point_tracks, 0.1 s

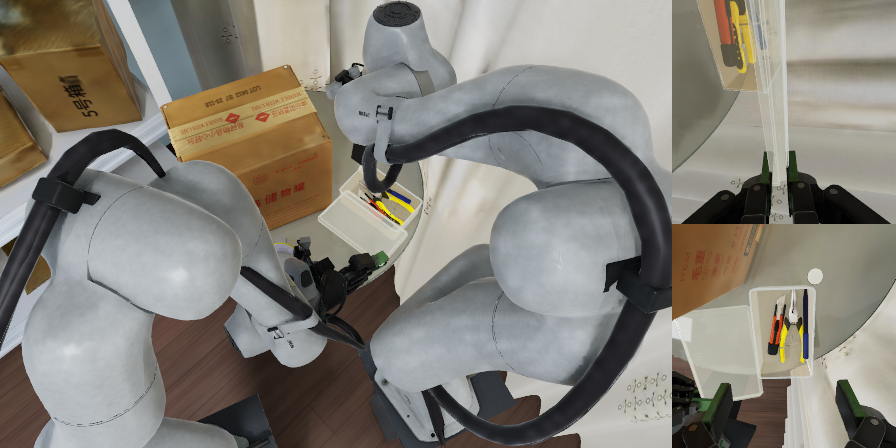R 89 -148 1012, 0 45 89, 64 -68 34, 91. L 92 76 1041, 81 -40 44, 17 -55 -81, 15. Camera 1055, 0 -45 -89
0: (384.3, 113.3, 0.905)
1: (362.5, 169.0, 0.993)
2: (395.8, 134.5, 1.031)
10: (333.7, 285.8, 0.988)
11: (382.1, 255.8, 1.027)
12: (378.0, 264.1, 1.055)

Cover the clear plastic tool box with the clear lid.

0: (384.3, 113.3, 0.905)
1: (362.4, 169.0, 0.994)
2: (395.7, 134.4, 1.032)
10: (349.4, 269.4, 0.997)
11: (396.6, 242.4, 1.038)
12: (394.2, 247.3, 1.055)
